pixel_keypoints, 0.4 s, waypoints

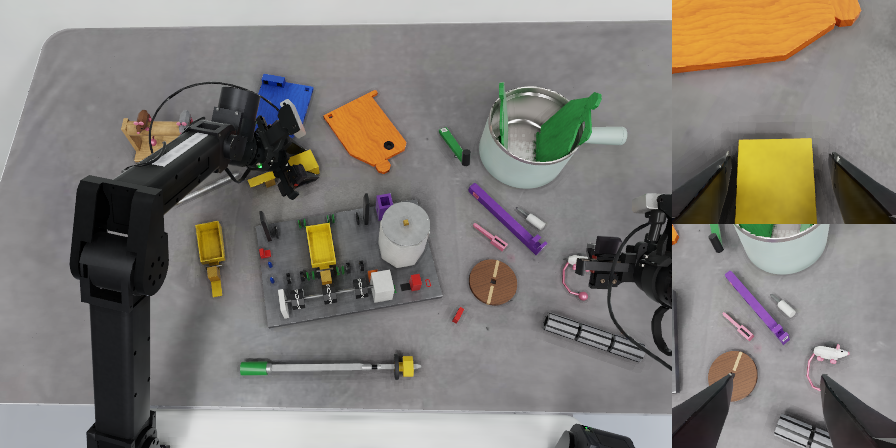R 352 36 687, -7 -22 97, 100 5 8, 50. L -55 -108 981, 63 8 78, 39 83 -40, 55. Camera 866, -3 -41 -91

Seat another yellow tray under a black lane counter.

R837587500750540500797543500 L424394505478433507464389504
